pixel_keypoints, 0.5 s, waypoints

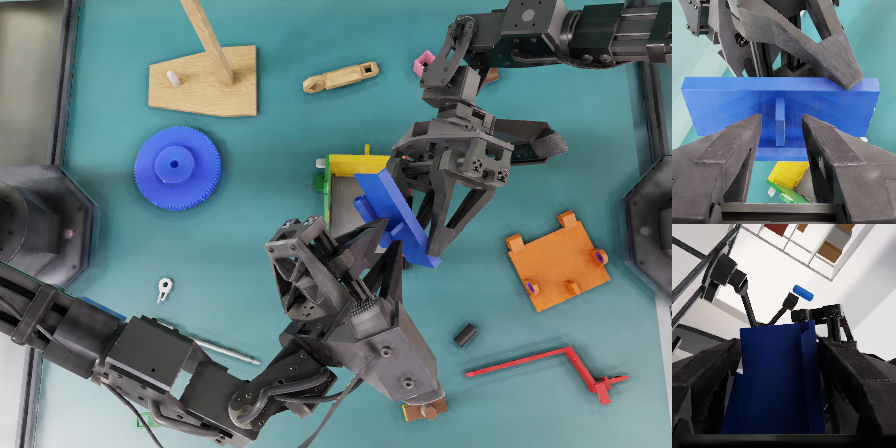R 84 18 568, -25 97 -7, 41 4 -91, 43. L 46 13 534, 55 -62 56, 52 78 36, 21. Camera 792, -5 -22 -97

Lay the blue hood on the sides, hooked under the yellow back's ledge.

R614354500580527467591529535 L478650510562539512539484508
